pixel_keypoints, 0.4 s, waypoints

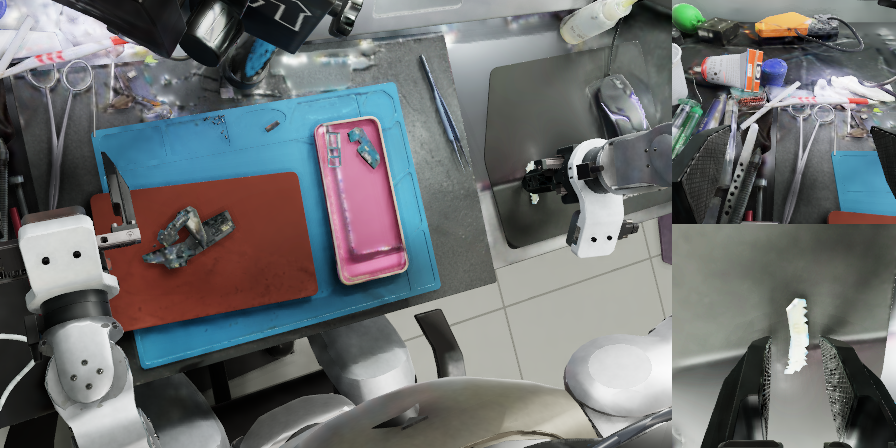R 239 -49 834, -33 6 94, -94 9 -33, 26. L -228 -42 570, -29 -91 31, 93 -19 32, 82. Camera 702, 33 -6 -94

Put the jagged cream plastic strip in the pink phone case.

R771416504719436504683440502 L245632500
